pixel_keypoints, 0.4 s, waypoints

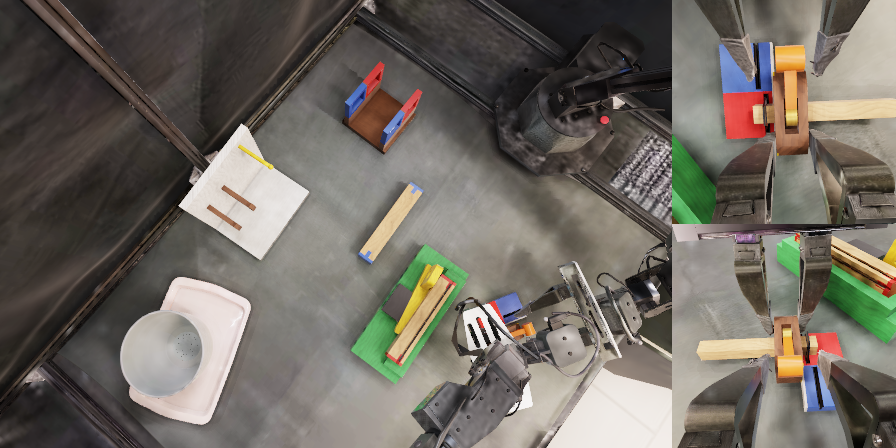R 311 166 699, -85 40 34, -36 -92 17, 36. L 256 194 712, 34 4 94, 35 92 -17, 24. Camera 766, 0 -18 -98

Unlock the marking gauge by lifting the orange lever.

R768616500693662504688644496 L648702525649686526644669521
